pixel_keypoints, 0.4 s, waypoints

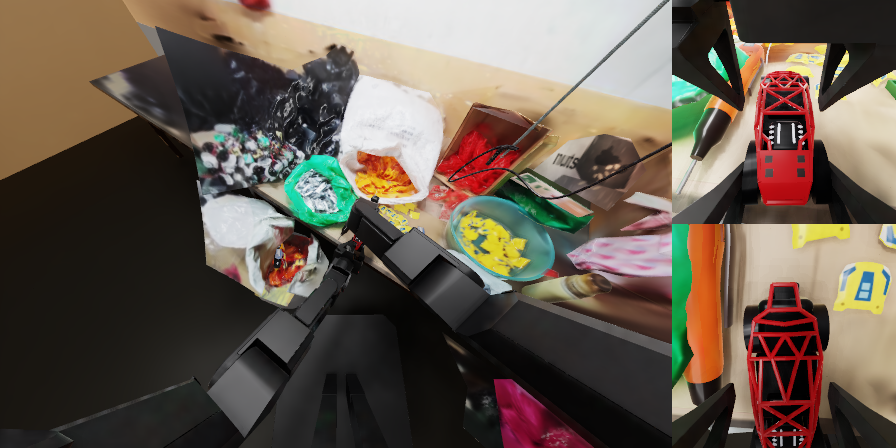R 100 26 718, 6 41 91, 87 42 -25, 67. L 74 85 708, 45 -55 71, 88 41 -24, 54. Base. Camera 681, 0 -50 -87

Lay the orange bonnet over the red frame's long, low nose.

R539484425524496443548514436 L506567500527539502512528498 B500500500
